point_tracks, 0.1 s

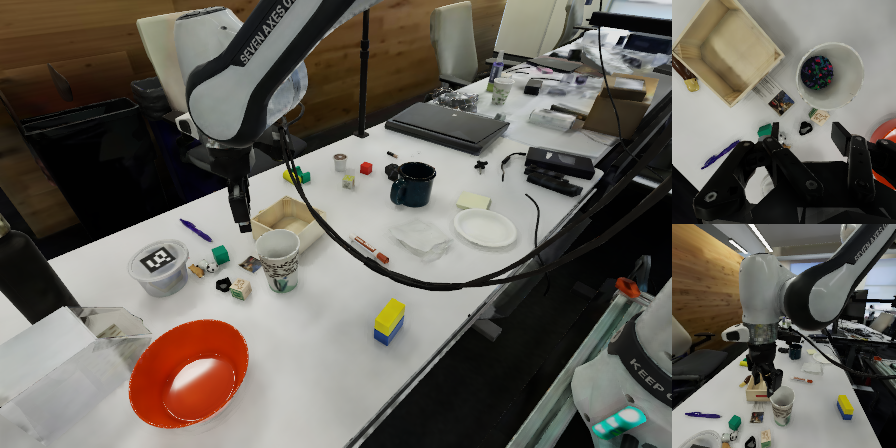R -176 -13 672, 0 76 65, 22 64 -74, 63. Camera 572, -1 -78 -63
0: (233.7, 163.8, 0.593)
1: (245.1, 204.8, 0.702)
2: (246.4, 231.6, 0.641)

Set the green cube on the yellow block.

0: (201.2, 168.4, 0.649)
1: (211.6, 208.4, 0.753)
2: (220.4, 230.1, 0.695)
